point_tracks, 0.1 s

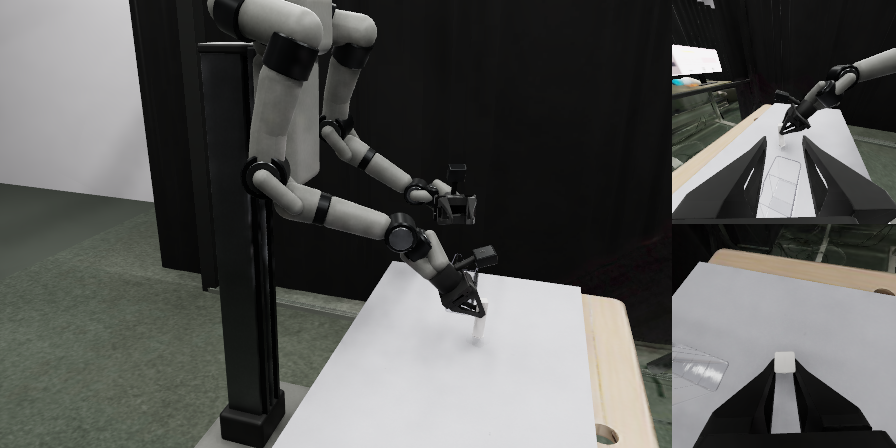R 296 178 1149, 70 65 29, -2 42 -91, 20. L 293 -11 1288, -1 34 -94, -100 1 2, 44. Base. Camera 644, 0 -94 -34
0: (441.3, 273.5, 1.114)
1: (476.4, 304.3, 1.167)
2: (480.7, 315.2, 1.131)
10: (452.0, 203.4, 1.401)
11: (447.8, 219.3, 1.289)
12: (475.2, 219.1, 1.288)
base: (0.000, 0.000, 0.000)

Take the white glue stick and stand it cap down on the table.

0: (442.8, 273.2, 1.117)
1: (478.7, 306.3, 1.164)
2: (482.9, 315.4, 1.129)
10: (452.0, 203.4, 1.401)
11: (447.5, 219.3, 1.289)
12: (475.5, 219.1, 1.288)
